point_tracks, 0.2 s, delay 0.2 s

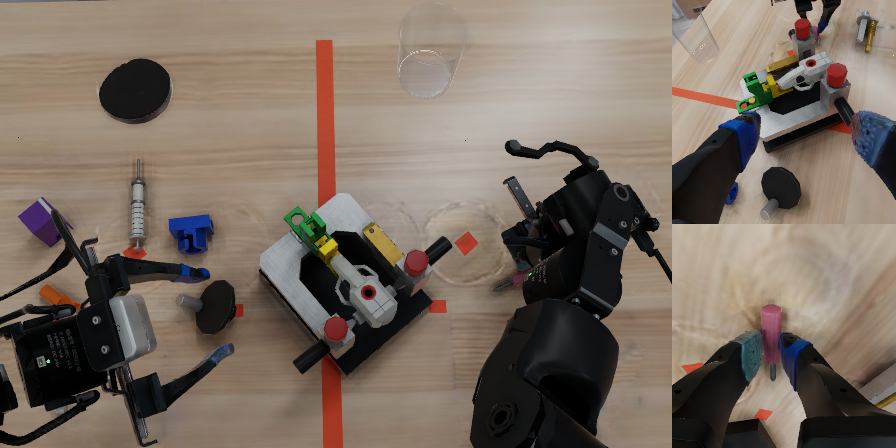R 207 53 826, -1 31 95, 43 86 -27, 11. L -100 73 642, 86 -23 46, 32 94 -14, 57. Camera 816, 0 -30 -95
0: (561.9, 241.0, 0.712)
1: (522.4, 260.5, 0.831)
2: (536.8, 286.0, 0.822)
10: (68.5, 355.7, 0.588)
11: (229.3, 356.1, 0.637)
12: (201.8, 268.4, 0.648)

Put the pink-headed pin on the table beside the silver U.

0: (561.9, 241.0, 0.712)
1: (524.9, 265.0, 0.829)
2: (534.2, 281.4, 0.824)
10: (54.7, 374.8, 0.592)
11: (203.4, 334.2, 0.652)
12: (178.4, 291.7, 0.664)
